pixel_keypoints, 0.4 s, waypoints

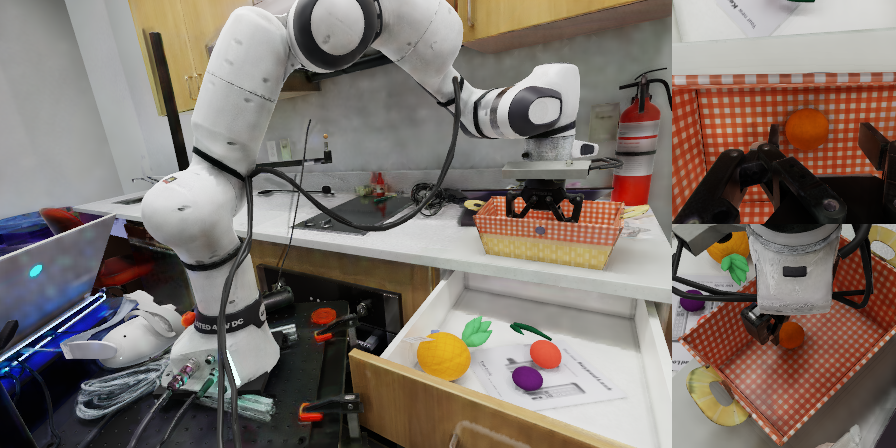R 450 28 728, 9 95 28, -77 -11 63, 69. Camera 527, -12 -95 -28

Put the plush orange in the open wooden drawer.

R708456507727539511685531506
